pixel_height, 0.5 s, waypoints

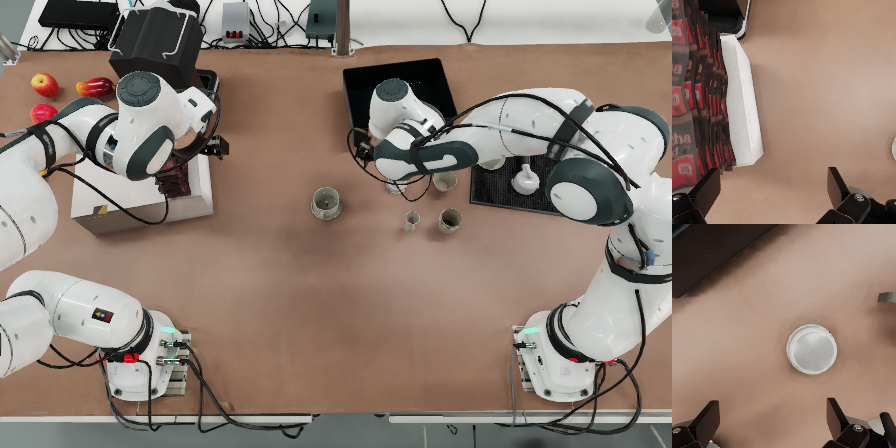R 116 1093 637, 2 100 2, 90 -1 -43, 89. L -332 907 571, -1 97 24, 100 0 4, 89. Camera 1187, -1 92 40, 100 1 0

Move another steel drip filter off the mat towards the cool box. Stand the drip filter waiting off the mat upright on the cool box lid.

R427162105498457501501 L255171211498539500500
